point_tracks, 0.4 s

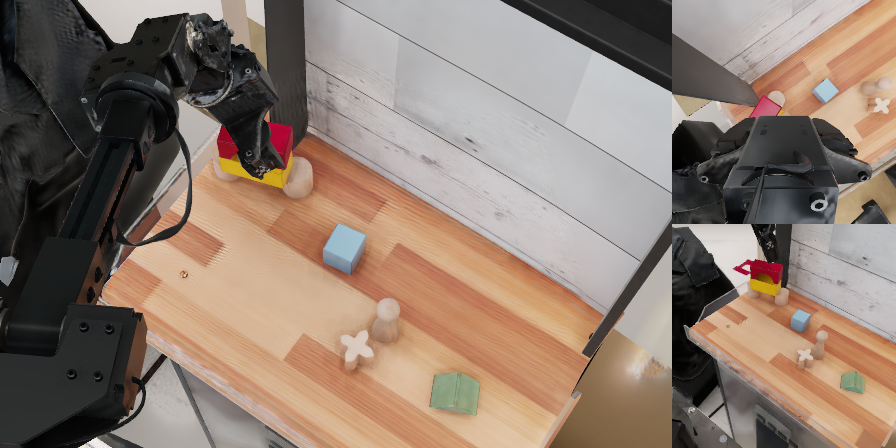R -65 -74 833, 29 29 91, 36 85 -38, 55. Camera 869, 0 -43 -90
0: (193.2, 68.2, 0.724)
1: (239.6, 94.1, 0.847)
2: (270.4, 170.5, 0.819)

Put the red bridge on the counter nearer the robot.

0: (166.6, 26.2, 0.777)
1: (240.5, 75.4, 0.893)
2: (220.5, 151.9, 0.862)
